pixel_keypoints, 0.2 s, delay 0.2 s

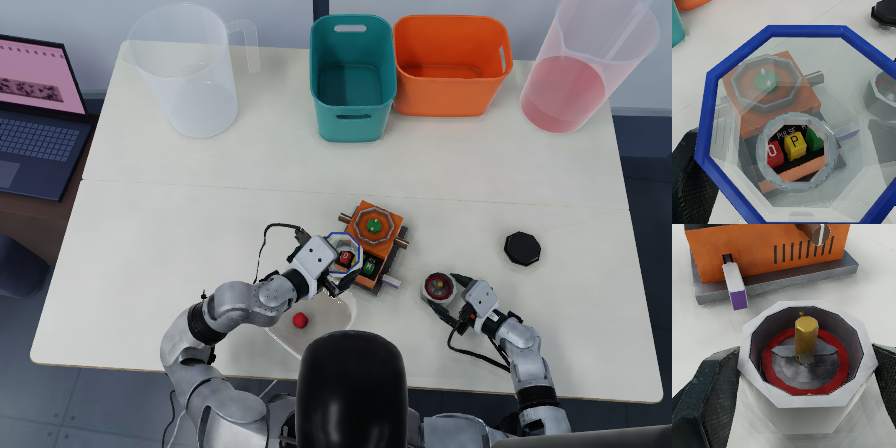R 204 126 976, -67 -45 59, 69 -67 27, 64. L 9 55 869, 66 -36 66, 66 70 -28, 69. Camera 990, 1 -41 -91

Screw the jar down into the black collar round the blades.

R652662487588625489610585479 L480609493546595493521543486
